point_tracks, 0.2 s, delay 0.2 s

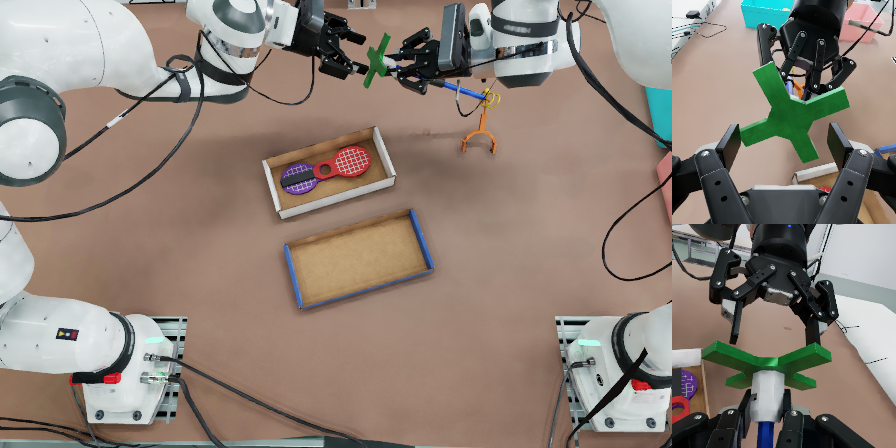R 111 -337 955, -88 -6 48, 13 -99 10, 28. L 60 -351 935, 90 14 41, 4 91 -41, 80. Camera 1036, -4 -33 -94
0: (444.0, 59.3, 0.898)
1: (386.9, 76.5, 0.953)
2: (389.5, 54.9, 0.958)
10: (311.7, 37.6, 0.886)
11: (366.4, 74.2, 0.915)
12: (363.3, 37.8, 0.955)

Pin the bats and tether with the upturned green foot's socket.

0: (443.7, 59.0, 0.900)
1: (387.5, 70.0, 0.957)
2: (388.6, 61.0, 0.959)
10: (311.0, 37.7, 0.883)
11: (375.2, 52.8, 0.887)
12: (354.3, 59.5, 0.978)
